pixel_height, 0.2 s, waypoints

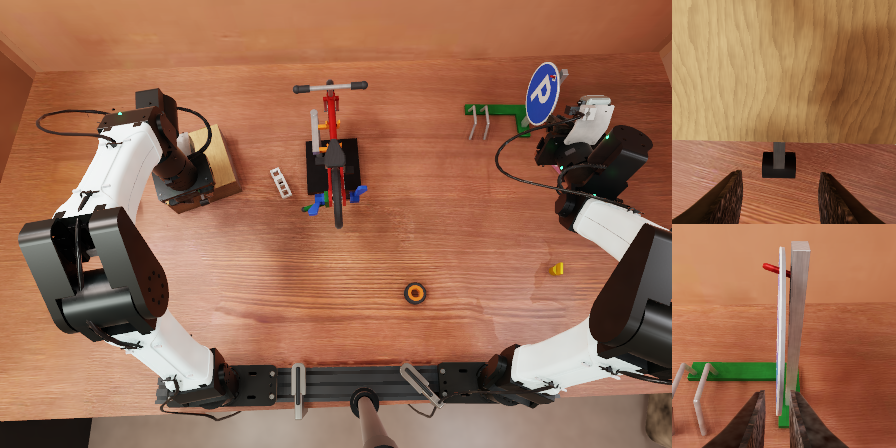R 409 640 419, 2 34 94, 100 1 -2, 14. L -292 703 300, 0 100 2, 93 -1 36, 39. Camera 786, -2 95 32, 100 2 0

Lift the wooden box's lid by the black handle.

R555122146500500500501 L205201059497501500501
